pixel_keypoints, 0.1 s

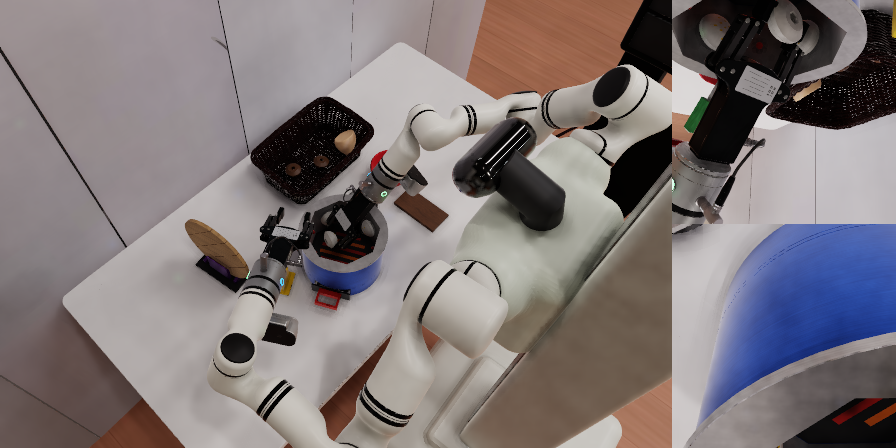R -5 31 1253, -53 66 53, 47 75 -46, 39. L -78 -11 1048, 22 -62 75, -97 -19 12, 45. Camera 1202, 0 -53 -85

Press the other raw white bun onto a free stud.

R525473508492523500497534515 L438557500441486500475496500
